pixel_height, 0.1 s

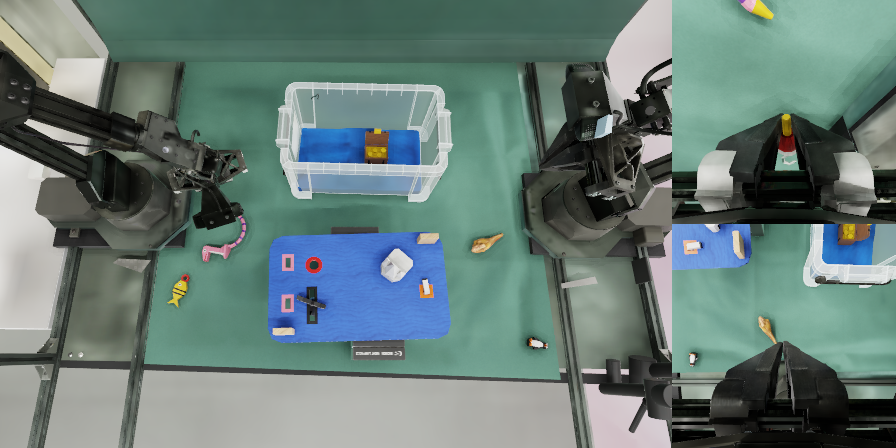R 302 562 268, -43 91 1, 1 0 100, 0. L -279 848 375, -10 96 25, -94 -1 -33, 5. Camera 873, -1 95 30, 100 1 0

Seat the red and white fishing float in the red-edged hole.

R547164311500500500500 L218176061500508487495
